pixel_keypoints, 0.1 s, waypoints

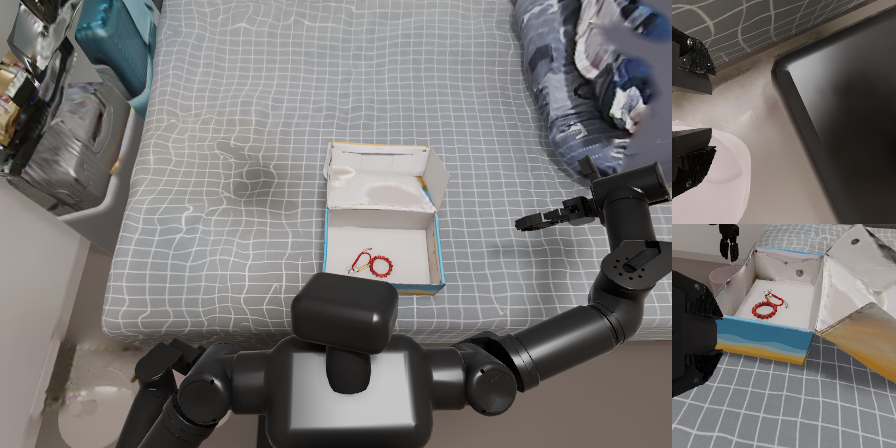R 504 4 1041, -72 25 64, 69 16 71, 0. L -361 461 1204, 13 49 86, -42 82 -40, 31. Camera 1757, 2 -42 -91

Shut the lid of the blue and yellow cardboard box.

R733485500682500497685503503 L374687457395701465398685458
